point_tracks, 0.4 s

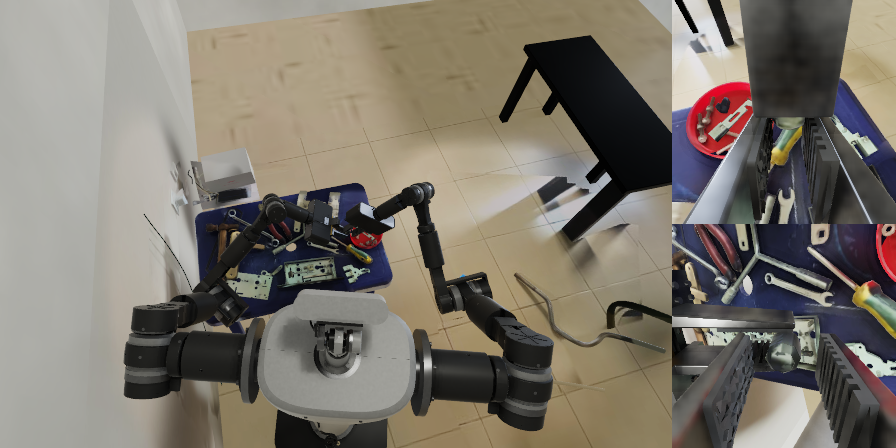R 50 23 1402, -59 37 72, 81 34 48, 31. L 26 31 1420, 80 34 49, -7 87 -49, 15. Camera 1401, 2 -49 -87
0: (373.8, 217.5, 1.316)
1: (344.7, 228.3, 1.390)
2: (356.6, 233.3, 1.415)
10: (314.7, 220.7, 1.361)
11: (343.1, 237.4, 1.411)
12: (343.8, 228.4, 1.428)

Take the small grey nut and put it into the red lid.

0: (373.7, 217.4, 1.316)
1: (345.3, 228.6, 1.391)
2: (356.0, 233.1, 1.413)
10: (314.6, 220.7, 1.361)
11: (343.2, 236.7, 1.412)
12: (343.7, 229.1, 1.427)
